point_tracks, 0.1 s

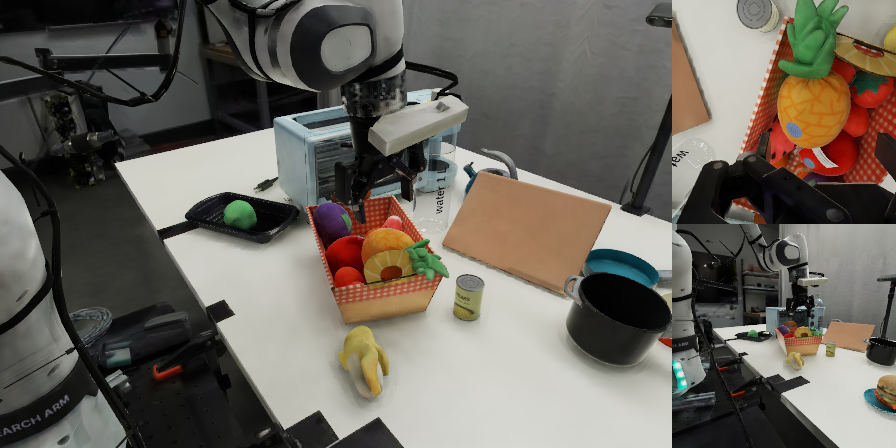R 76 -20 700, 14 83 55, -83 39 -39, 88. Camera 497, -4 -87 -50
0: (378.1, 140.0, 0.634)
1: (411.3, 198.2, 0.720)
2: (356.5, 224.7, 0.679)

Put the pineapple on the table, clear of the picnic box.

0: (375.1, 162.5, 0.665)
1: (405.8, 215.9, 0.752)
2: (354.5, 242.6, 0.707)
